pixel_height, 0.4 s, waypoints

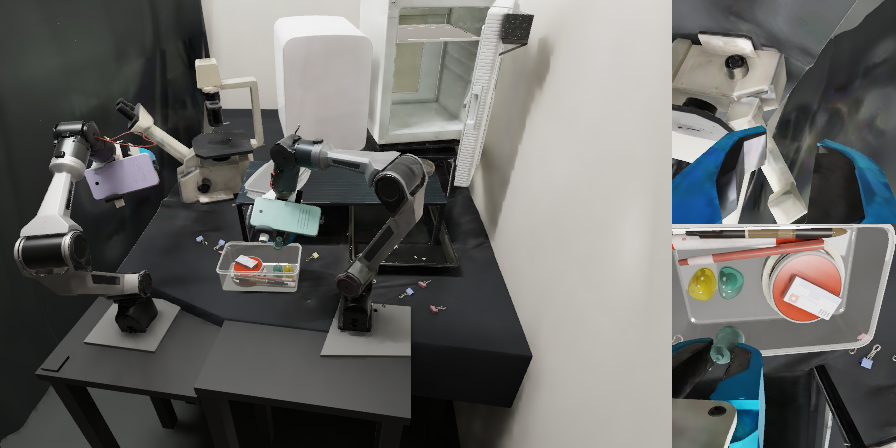R -141 676 880, -21 96 20, -98 -22 0, 18. L -522 548 1035, -5 68 73, -95 20 -25, 34. Camera 786, 1 58 81, 100 -1 0

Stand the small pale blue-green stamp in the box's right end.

R282245086496500491487 L143166238500500500501
